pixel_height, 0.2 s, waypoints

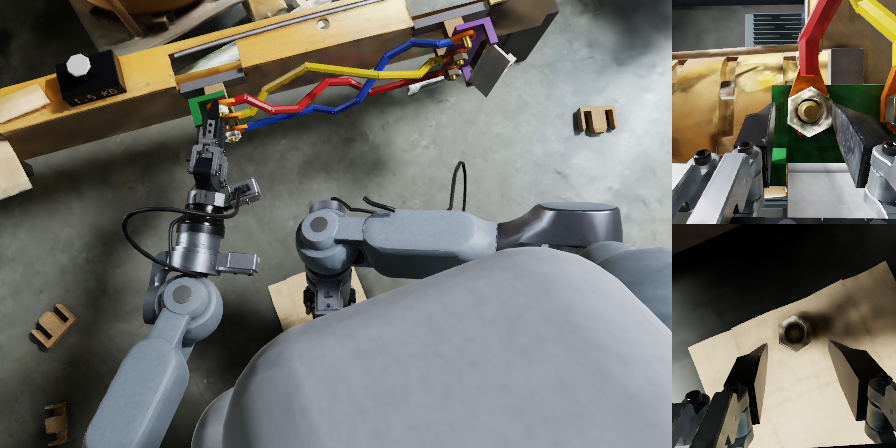R -11 1169 21, 1 93 -37, -100 1 0, 42. L -177 860 323, 10 -1 99, 0 100 1, 35. Camera 1206, 0 98 17, 100 0 0

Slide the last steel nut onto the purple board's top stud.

R331324020500500500500 L216117343499500500501
